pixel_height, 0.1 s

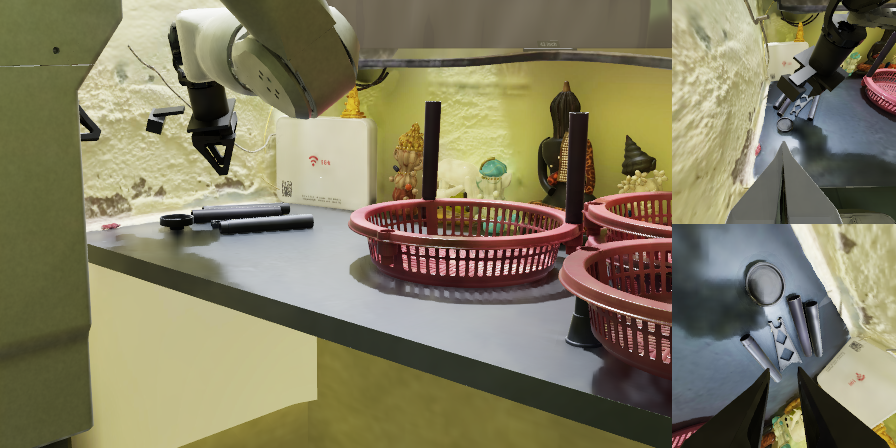R -185 183 1431, 13 93 34, 1 -34 94, 32. L -368 125 1341, 66 39 65, 70 1 -71, 0. Camera 293, 0 19 98, 100 0 0

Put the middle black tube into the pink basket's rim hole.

R216172093490485491499 L093133168
